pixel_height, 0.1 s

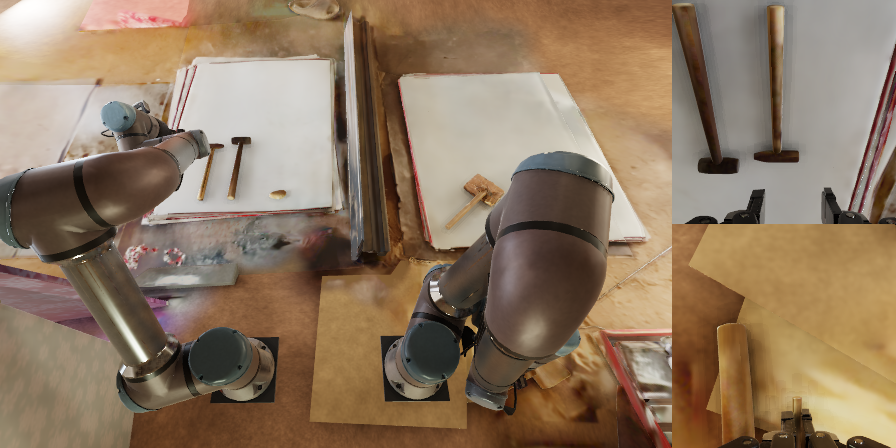R 416 1037 135, -7 99 -9, -33 6 94, 7. L -564 851 840, 0 83 56, -100 0 -1, 42. Camera 1069, -2 86 51, 100 2 0

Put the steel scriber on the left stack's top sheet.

R511365111500500500494 L176139219500500500501
